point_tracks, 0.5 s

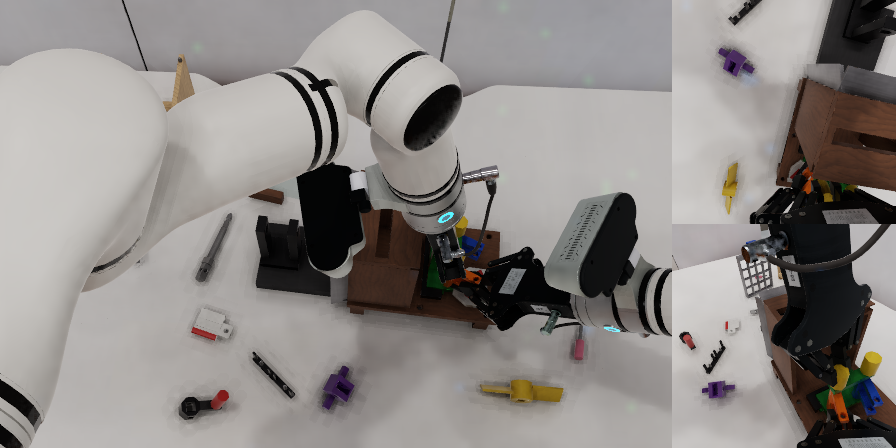R 148 65 769, -61 0 79, 52 -76 40, 9. L 118 33 732, 26 37 89, -14 -90 41, 14. Camera 776, 0 -46 -89
0: (569.5, 292.9, 0.674)
1: (466.8, 294.7, 0.763)
2: (478.6, 273.6, 0.774)
10: (435.3, 210.9, 0.624)
11: (447.1, 240.5, 0.739)
12: (454.0, 271.2, 0.725)

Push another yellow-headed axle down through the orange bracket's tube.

0: (569.4, 293.0, 0.674)
1: (468.6, 291.4, 0.765)
2: (476.8, 276.7, 0.773)
10: (435.1, 211.7, 0.626)
11: (445.4, 234.5, 0.743)
12: (455.1, 278.5, 0.723)
